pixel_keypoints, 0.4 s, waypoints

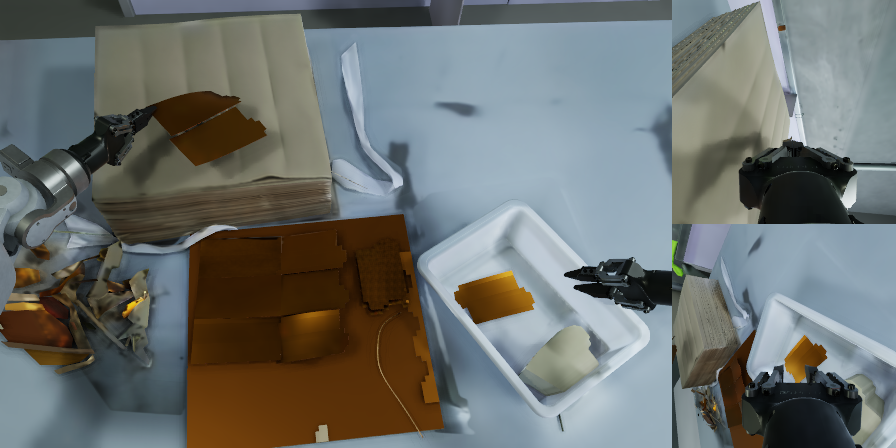R 383 90 962, -57 0 82, 64 64 43, 31. L -318 -197 1037, 49 -62 61, 18 -62 -77, 2. Camera 1027, 0 -50 -87

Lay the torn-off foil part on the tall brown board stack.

R812593500729569499746599501 L276324545319272553319283547
